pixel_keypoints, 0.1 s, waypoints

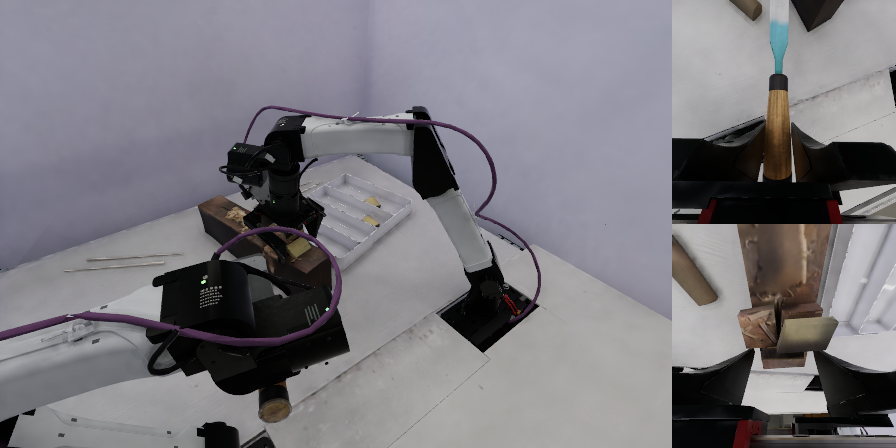R -84 45 787, -10 68 73, 64 -52 56, 86. L -94 193 519, -9 17 98, 96 -25 13, 33. Camera 633, 0 -80 -60

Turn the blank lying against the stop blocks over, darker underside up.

R462471502450543515471520486 L425735500449696499421710502
